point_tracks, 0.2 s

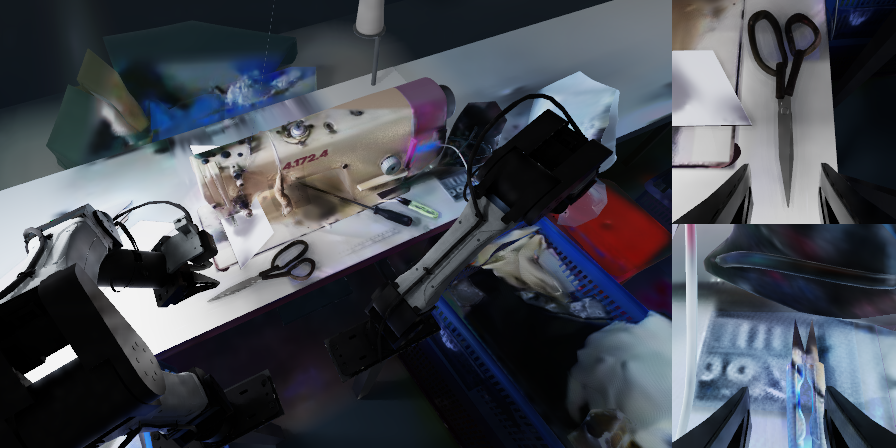R 345 -89 855, -42 -23 88, 86 -40 31, 44. L -230 90 654, 57 17 80, 46 75 -48, 40. Camera 703, 0 -53 -85
0: (527.9, 194.0, 0.750)
1: (472.6, 191.2, 0.845)
2: (492.7, 181.3, 0.865)
10: (141.0, 269.3, 0.557)
11: (212.9, 287.7, 0.639)
12: (203.3, 260.7, 0.668)

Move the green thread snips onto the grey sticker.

0: (521.2, 189.8, 0.727)
1: (464.0, 193.0, 0.821)
2: (482.8, 179.5, 0.842)
10: (140.9, 269.2, 0.557)
11: (212.8, 287.6, 0.639)
12: (203.3, 260.6, 0.668)
